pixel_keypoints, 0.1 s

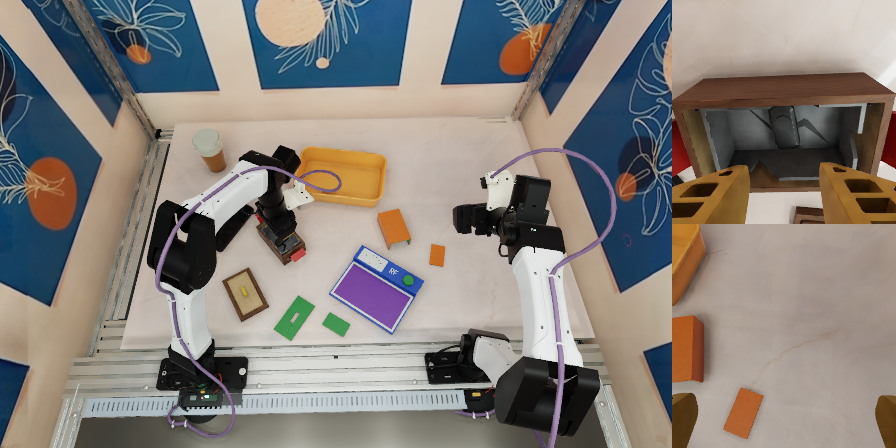R 326 -27 891, -7 -24 97, 99 -9 5, 90. L -146 9 1019, 2 50 86, 63 67 -40, 37. Camera 961, -2 -51 -86

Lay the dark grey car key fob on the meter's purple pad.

R670502500620486500669479500 L436468502449515503439497500
